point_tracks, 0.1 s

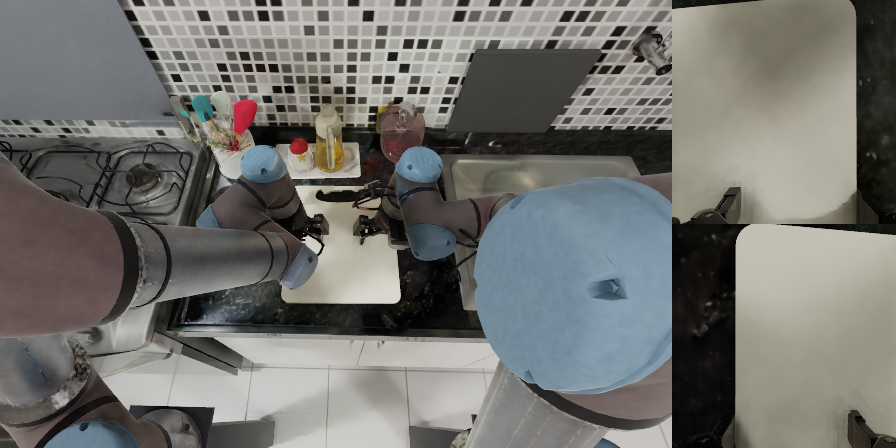R 109 46 875, -13 49 86, -99 -8 -11, 87. L -84 42 879, 16 49 86, -99 6 15, 88. Camera 806, -1 -49 -87
0: (391.9, 218.3, 0.772)
1: (399.5, 243.8, 0.881)
2: (358.2, 240.5, 0.870)
10: (290.1, 216.8, 0.776)
11: (282.8, 241.6, 0.887)
12: (323.8, 239.2, 0.871)

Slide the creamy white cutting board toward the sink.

0: (401.3, 217.7, 0.771)
1: (407.3, 243.1, 0.880)
2: (366.1, 239.7, 0.868)
10: (300.7, 216.2, 0.775)
11: (292.4, 241.1, 0.887)
12: (333.5, 238.7, 0.870)
